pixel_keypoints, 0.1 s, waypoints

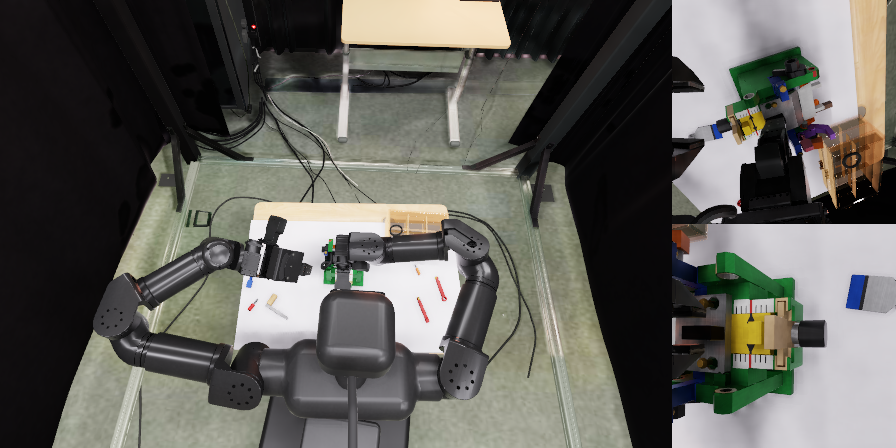R 31 126 1281, 2 21 98, -100 -6 4, 19. L -102 136 1160, 58 20 79, 78 13 -61, 36. Camera 1337, 1 -46 -89

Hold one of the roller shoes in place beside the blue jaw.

R517544465520553468511551467 L440559500473567503462563498
